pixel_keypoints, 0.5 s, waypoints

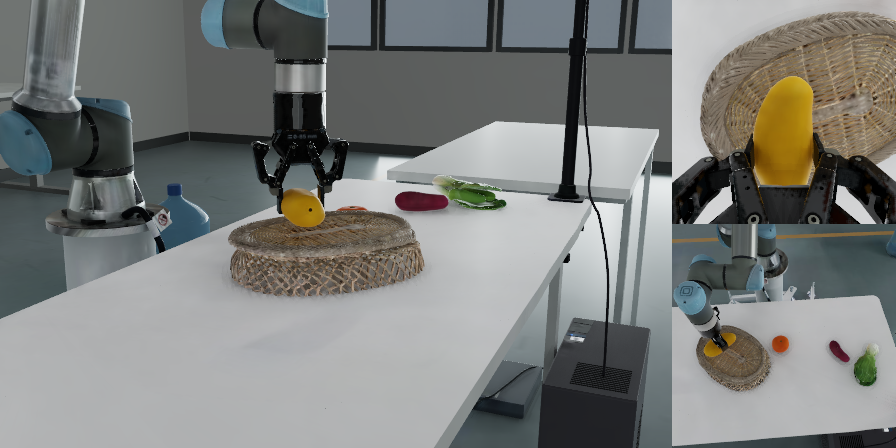R -53 -29 1171, 0 97 25, 97 -5 23, 58. Camera 363, 0 -97 -24

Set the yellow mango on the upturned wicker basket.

R464359502452479505477477498
